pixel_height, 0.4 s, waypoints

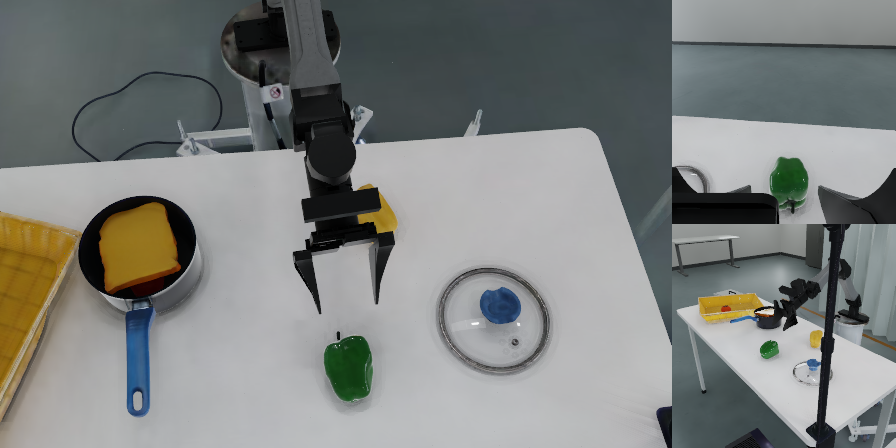R 23 832 343, 17 35 -92, -98 0 -18, 74. Camera 971, 1 87 48, 100 -1 0

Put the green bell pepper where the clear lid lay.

R347300141500500500499
